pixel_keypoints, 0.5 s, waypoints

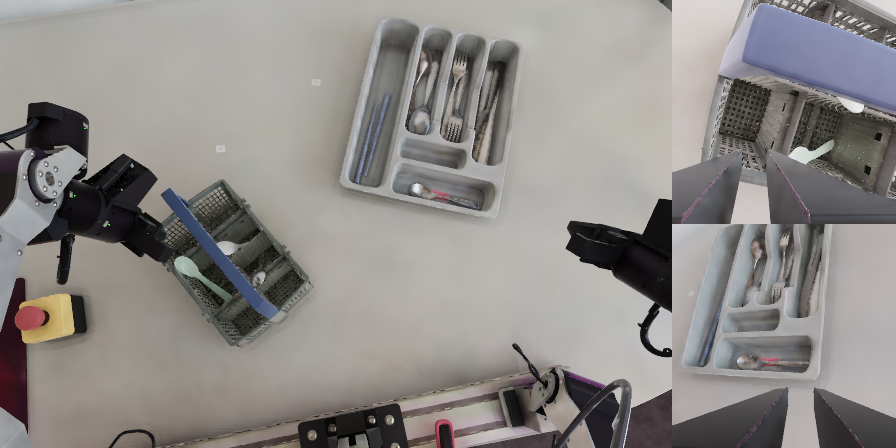R 318 6 563, -23 -39 89, 93 18 32, 15. L -257 14 618, 18 21 96, 82 51 -26, 16. Camera 762, 0 -26 -96

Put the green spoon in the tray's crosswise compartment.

R824574500730503499752510501 L287520531347560524328535526
